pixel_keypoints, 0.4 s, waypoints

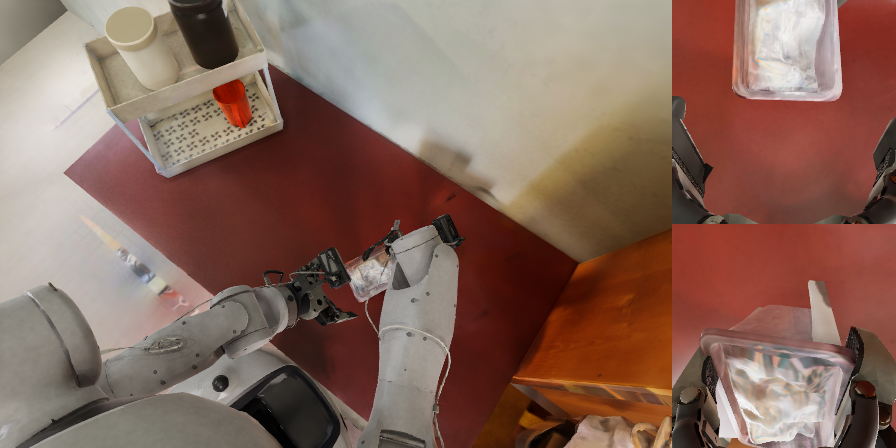R 136 79 900, -3 7 100, 43 90 -5, 84. L 12 131 840, 69 -13 71, 46 84 -29, 118. Camera 966, 0 -31 -95

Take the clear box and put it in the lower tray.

R572555500554533499567572501 L482604535537624533508544529
